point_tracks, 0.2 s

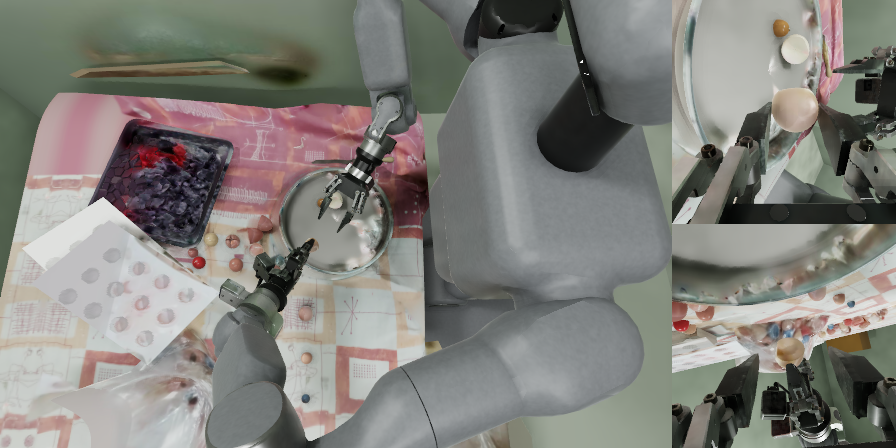R -15 -5 968, -50 84 22, 80 55 -24, 56. L -64 56 955, 37 -51 77, 31 -72 -62, 34. Camera 1064, 0 -29 -96
0: (355.2, 179.8, 0.942)
1: (317.7, 213.7, 0.977)
2: (342.5, 230.7, 0.959)
10: (286.1, 278.1, 0.862)
11: (312.7, 239.5, 0.938)
12: (306.6, 254.9, 0.972)

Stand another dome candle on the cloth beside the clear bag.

0: (354.4, 168.6, 0.958)
1: (319.0, 203.9, 0.995)
2: (345.4, 219.3, 0.982)
10: (289.1, 286.9, 0.847)
11: (310.7, 256.5, 0.945)
12: (307.8, 262.6, 0.955)
